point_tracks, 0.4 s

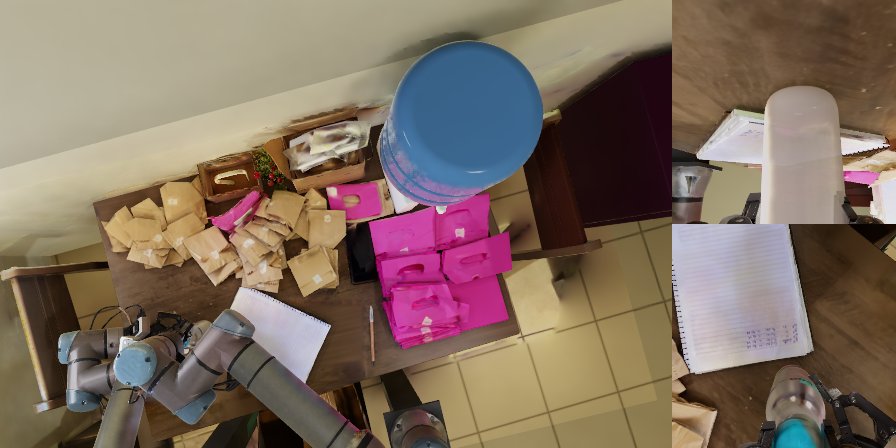R -372 283 1303, 0 7 100, -58 82 -6, 33. L -375 295 1433, 94 -3 34, -6 -100 8, 51. Camera 1534, -1 -7 -100
0: (166.5, 349.2, 1.184)
1: (188.5, 332.1, 1.305)
2: (175.5, 350.2, 1.302)
10: (147.1, 339.8, 1.392)
11: (194.3, 321.6, 1.435)
12: (195.4, 348.7, 1.430)

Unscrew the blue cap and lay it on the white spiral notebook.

0: (165.7, 349.9, 1.178)
1: (180.5, 337.9, 1.298)
2: (182.8, 346.0, 1.297)
10: (147.1, 339.9, 1.392)
11: (194.7, 329.3, 1.434)
12: (195.1, 341.2, 1.431)
